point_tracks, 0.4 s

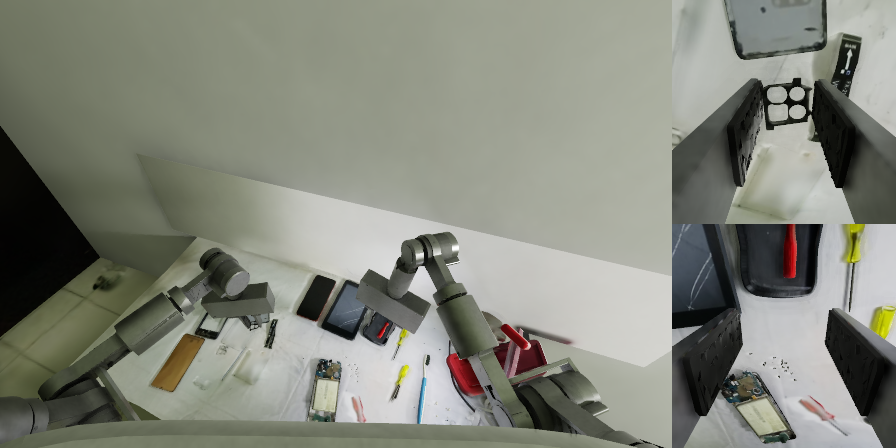R 120 278 866, -11 70 71, 84 45 -32, 48. L -239 287 931, 9 66 75, 99 -10 -2, 27. Base. Camera 904, 1 -73 -69
0: (390.3, 303.6, 0.781)
1: (369.3, 319.8, 0.877)
2: (391.5, 333.7, 0.855)
10: (241.1, 303.1, 0.841)
11: (261.7, 321.9, 0.930)
12: (245.7, 323.4, 0.932)
base: (0.000, 0.000, 0.000)

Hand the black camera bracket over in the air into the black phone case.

0: (389.8, 312.3, 0.760)
1: (359.4, 322.4, 0.852)
2: (380.7, 338.3, 0.844)
10: (232.8, 313.1, 0.809)
11: (259.5, 326.6, 0.901)
12: (253.2, 326.2, 0.908)
